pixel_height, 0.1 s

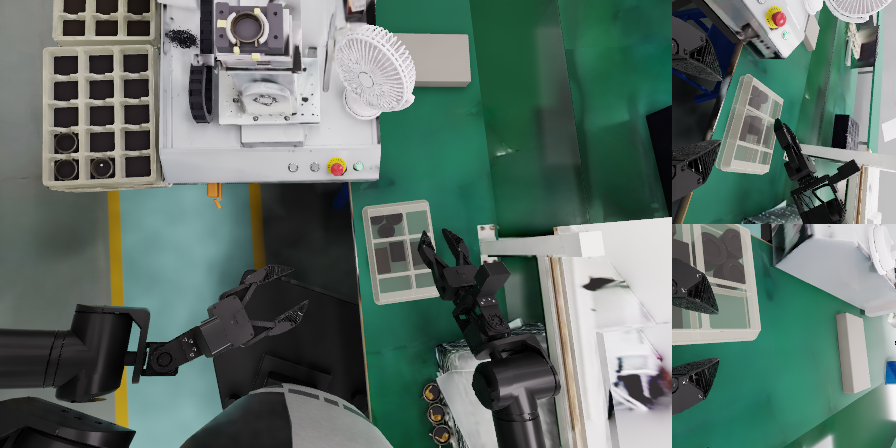R 289 839 57, -16 59 79, 99 12 10, 45. L -24 707 -54, 81 42 40, 44 0 -90, 61. Camera 884, 7 99 9, 100 -7 0

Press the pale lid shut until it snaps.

R436232056501500500499 L298286176500500500501
